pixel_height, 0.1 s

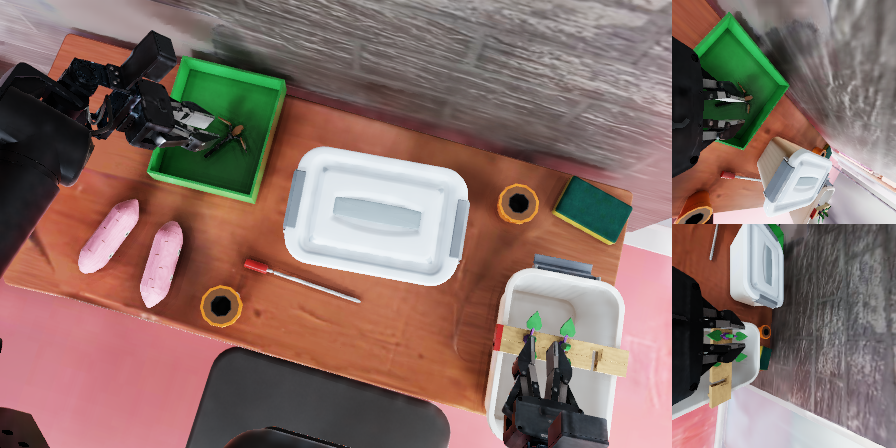R 259 852 -18, 17 47 87, 98 0 -19, 23. L -198 958 311, 69 73 1, 29 -26 -92, 30. Camera 1049, 0 99 17, 100 0 0

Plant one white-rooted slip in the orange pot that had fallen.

R541354197500500500501 L203127104500500500501
